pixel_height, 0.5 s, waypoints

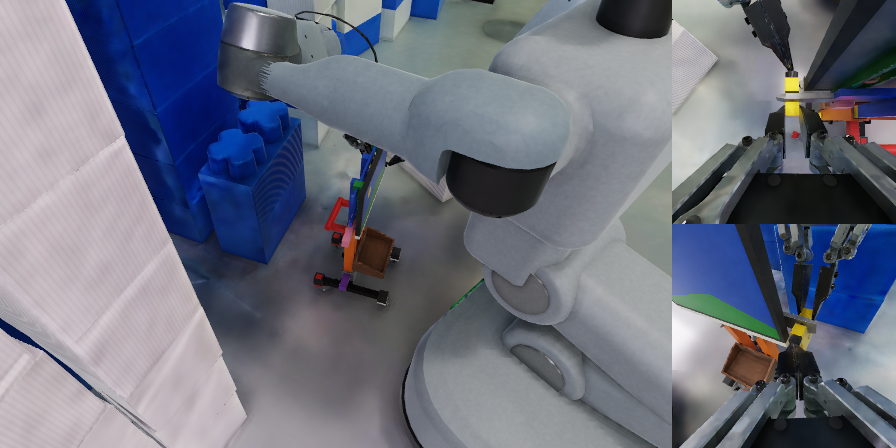R 139 686 815, -79 58 -20, -16 11 98, 2. L 93 686 826, 44 89 -15, -32 0 -95, 13. Camera 1000, 0 75 67, 100 0 0

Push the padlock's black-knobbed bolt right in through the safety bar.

R390162315500501500501 L373160314500500500487
